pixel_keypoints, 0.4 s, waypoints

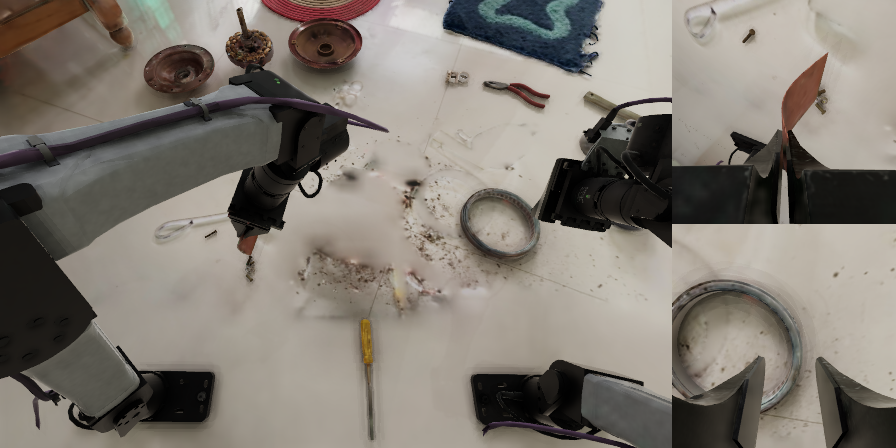R 385 -23 537, 13 -18 97, 98 19 -9, 41. L -152 8 492, -47 27 84, 86 35 37, 3. Camera 551, 0 -41 -91

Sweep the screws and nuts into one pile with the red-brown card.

R760499500697477500728486500 L426424515407460509399450513
